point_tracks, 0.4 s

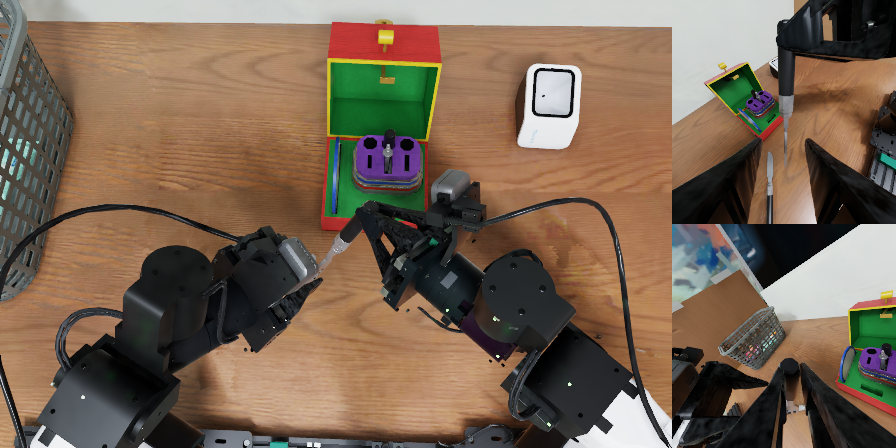R 37 -8 596, -70 -61 37, 67 -36 65, 16. L -40 49 631, 68 -35 65, 59 79 -19, 44. Camera 893, -1 -35 -94
0: (459.2, 290.2, 0.551)
1: (359.8, 222.2, 0.584)
2: (381.3, 210.1, 0.608)
10: (212.4, 316.5, 0.553)
11: (316.7, 291.0, 0.625)
12: (283.8, 245.3, 0.637)

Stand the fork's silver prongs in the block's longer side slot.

0: (457.7, 290.8, 0.556)
1: (364.8, 220.4, 0.596)
2: (376.6, 214.2, 0.609)
10: (214.8, 316.0, 0.558)
11: (317.9, 291.6, 0.630)
12: (285.0, 246.3, 0.643)
